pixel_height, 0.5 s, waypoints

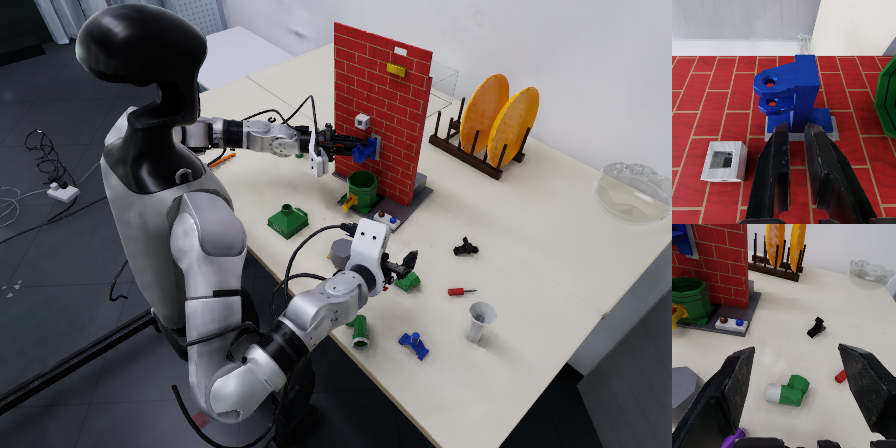R 101 562 488, 58 25 77, 81 -15 -56, 61. L 57 550 756, 99 0 -13, 0 100 0, 10. Camera 683, 0 72 70, 100 0 0

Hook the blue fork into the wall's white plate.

R396248121500500500499 L364149133500500499490
